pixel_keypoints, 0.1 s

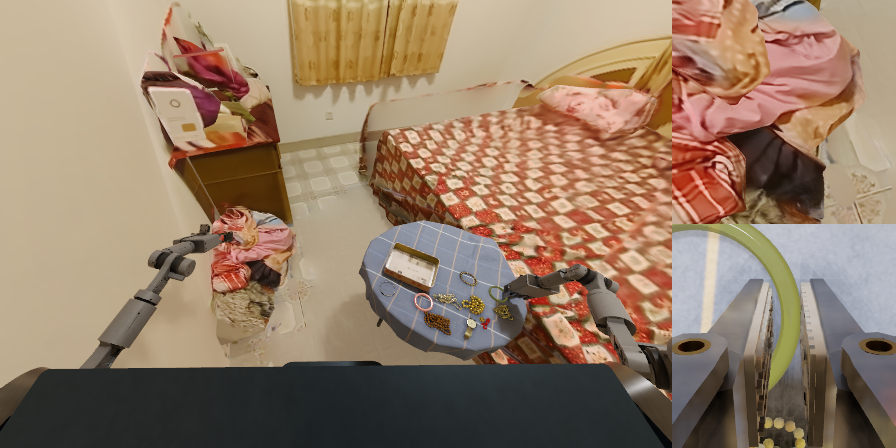R 700 291 931, 5 48 87, 95 23 -19, 9. L -454 40 898, -1 -15 99, 100 -2 1, 81. Base. Camera 911, 1 -64 -76

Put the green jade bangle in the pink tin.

R690596500669606499672607501 L368525500398515500373515500 B500500500
